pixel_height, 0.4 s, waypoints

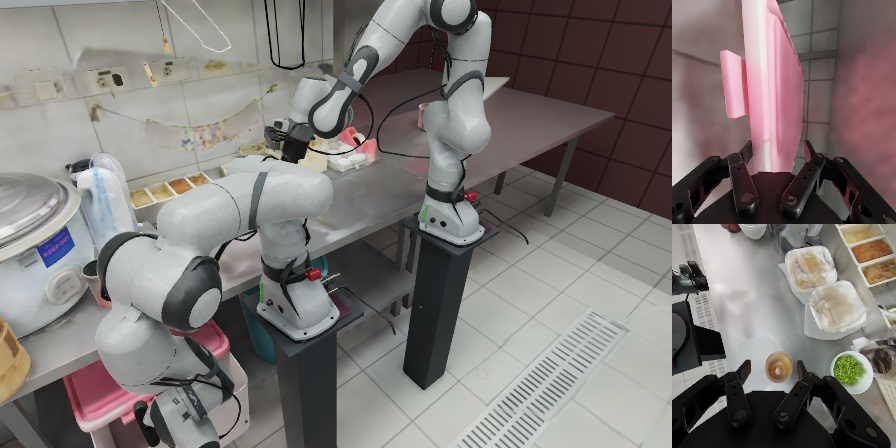R -170 613 1136, -32 94 -10, -30 0 95, 77. L -492 987 703, -61 27 75, -17 -96 21, 81. Camera 1264, 0 55 83, 100 0 0

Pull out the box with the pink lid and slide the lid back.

R289172702500500500500 L166380314496500497499
